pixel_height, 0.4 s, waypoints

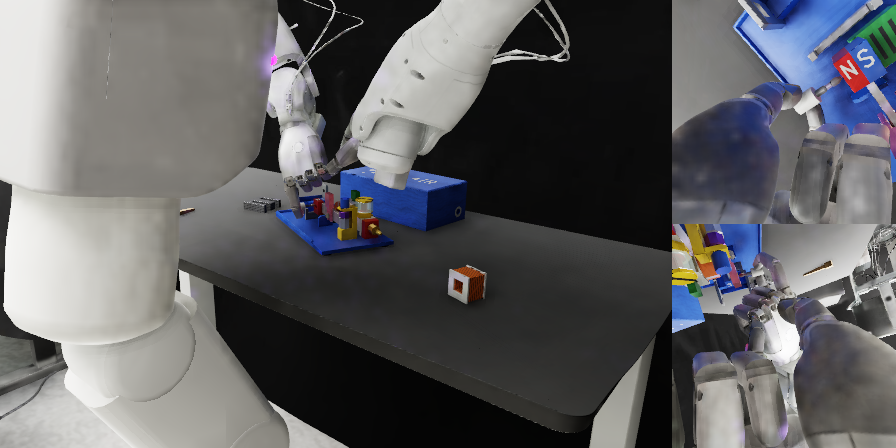R 4 191 947, -43 76 49, -41 32 -85, 28, tips -42 -81 195, -39 -115 195, -19 -80 97, 0 -82 92, 20 -87 81. L -77 302 1076, 4 93 36, 41 31 -86, 11, tips -39 90 191, -38 109 193, -17 78 100, 1 80 93, 21 82 84. Camera 347, 0 30 95, 100 0 0

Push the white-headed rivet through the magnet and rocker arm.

R338166156500500500501t500500500i500501500m500500500l500500500 L298209041498500501489i500500500r500500500
